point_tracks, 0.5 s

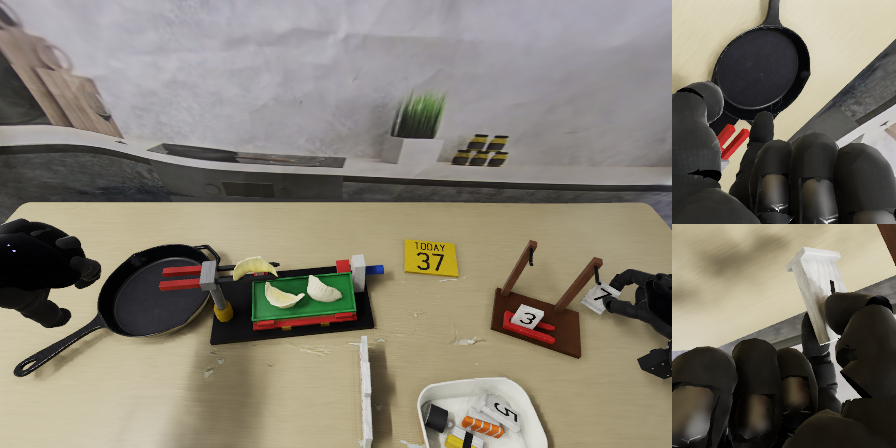R 474 117 626, -55 0 83, -70 53 -47, 7, tips -29 -155 181, -15 -163 178, -26 -129 97, -21 -133 86, 2 -125 79. L -341 96 458, -7 70 71, 0 -71 70, 33, tips -39 128 201, -18 166 196, -20 121 110, -9 124 99, -1 121 84. Camera 615, -1 -70 -72
0: (703.8, 303.8, 0.526)
1: (609.7, 286.3, 0.632)
2: (604.4, 295.8, 0.620)
3: (-0.029, -0.155, 0.181)
4: (-0.015, -0.163, 0.178)
5: (-0.026, -0.129, 0.097)
6: (-0.021, -0.133, 0.086)
7: (0.002, -0.125, 0.079)
10: (17.0, 236.1, 0.373)
11: (79.8, 282.1, 0.477)
12: (58.4, 317.9, 0.440)
13: (-0.039, 0.128, 0.201)
14: (-0.018, 0.166, 0.196)
15: (-0.020, 0.121, 0.110)
16: (-0.009, 0.124, 0.099)
17: (-0.001, 0.121, 0.084)

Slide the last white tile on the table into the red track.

0: (708.8, 322.0, 0.508)
1: (605.2, 313.0, 0.598)
2: (605.0, 323.0, 0.587)
10: (16.9, 236.0, 0.373)
11: (79.8, 282.2, 0.477)
12: (58.5, 317.8, 0.440)
13: (-0.039, 0.127, 0.201)
14: (-0.018, 0.166, 0.197)
